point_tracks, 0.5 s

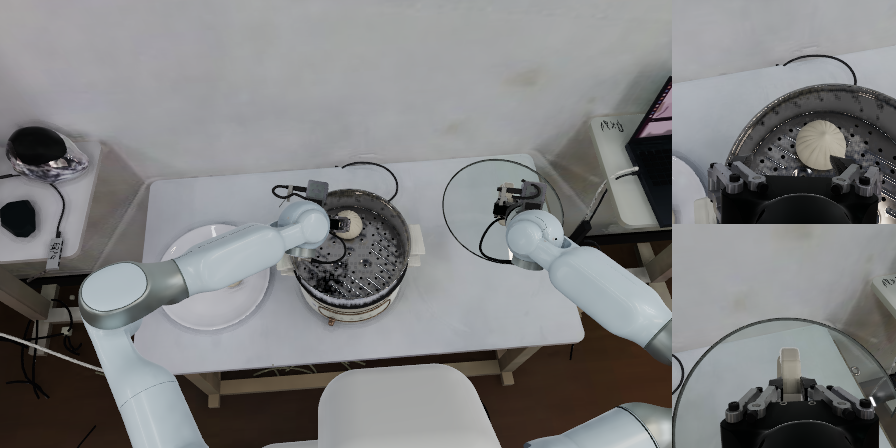R 398 -58 1247, 14 -28 95, 98 14 -10, 20. L -28 -8 1312, 10 -2 99, 99 14 -10, 90. Camera 1390, -2 -47 -88
0: (517.3, 212.7, 1.133)
1: (499.0, 197.9, 1.249)
2: (516.9, 200.2, 1.245)
10: (317.8, 221.9, 1.192)
11: (346.8, 224.0, 1.306)
12: (302.4, 217.8, 1.317)

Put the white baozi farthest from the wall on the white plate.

0: (517.3, 212.7, 1.133)
1: (503.6, 198.4, 1.248)
2: (512.4, 199.6, 1.246)
10: (332.1, 221.4, 1.204)
11: (359.7, 223.5, 1.318)
12: (315.6, 217.3, 1.329)
